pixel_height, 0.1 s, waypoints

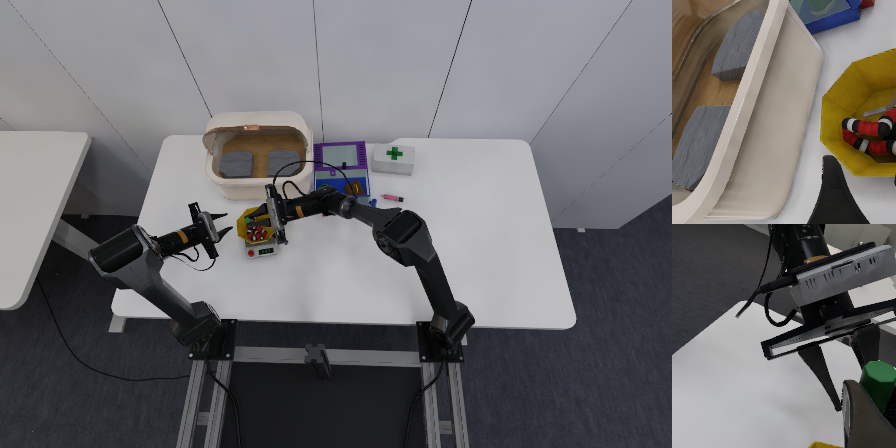R -246 868 456, -96 24 -15, -23 -36 91, 15. L -344 942 490, 59 49 64, 30 60 -74, 35. Camera 1079, -1 89 45, 100 2 0

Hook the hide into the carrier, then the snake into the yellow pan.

R251218204492499498485 L225222137500500500501
